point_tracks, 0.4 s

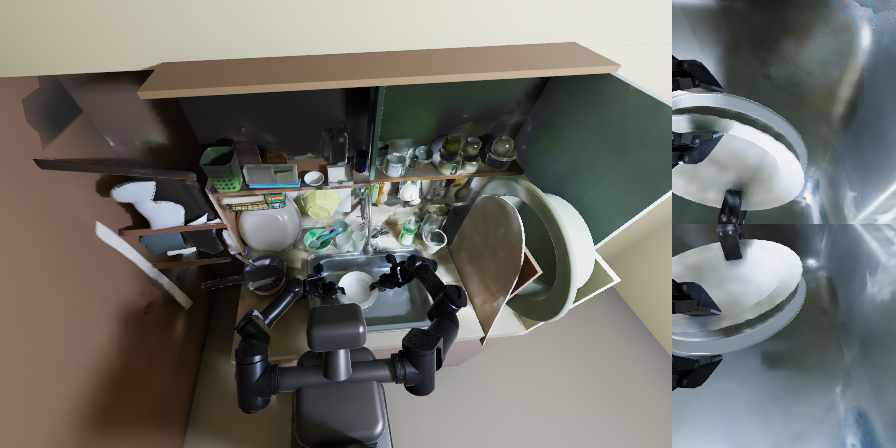R 202 338 1344, -59 55 59, 80 33 50, 40. L 23 361 1331, 60 39 69, 77 -52 -38, 39. Camera 1343, -1 -63 -78
0: (391.6, 279.4, 1.273)
1: (370.8, 287.9, 1.330)
2: (379.1, 290.2, 1.359)
10: (325.7, 289.1, 1.248)
11: (344.9, 291.8, 1.320)
12: (336.0, 296.6, 1.342)

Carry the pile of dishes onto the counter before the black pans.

0: (386.4, 284.2, 1.213)
1: (365.3, 293.1, 1.271)
2: (373.1, 295.1, 1.298)
10: (316.7, 294.5, 1.186)
11: (337.0, 297.2, 1.259)
12: (328.9, 301.6, 1.279)
